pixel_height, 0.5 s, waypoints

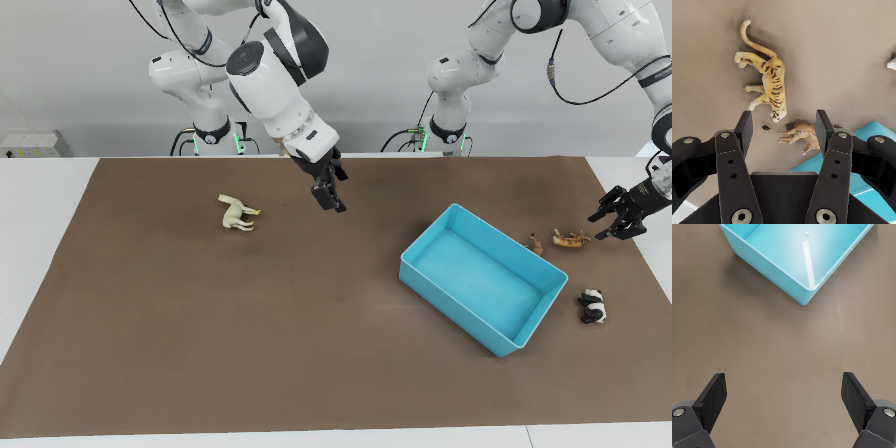R 30 621 531, 48 88 -3, -7 0 -100, 88. L 690 781 569, -39 92 0, -11 -5 -99, 56. Camera 883, 2 81 59, 100 -2 0

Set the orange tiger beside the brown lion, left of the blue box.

R343195262500500500500 L601221123506499498501
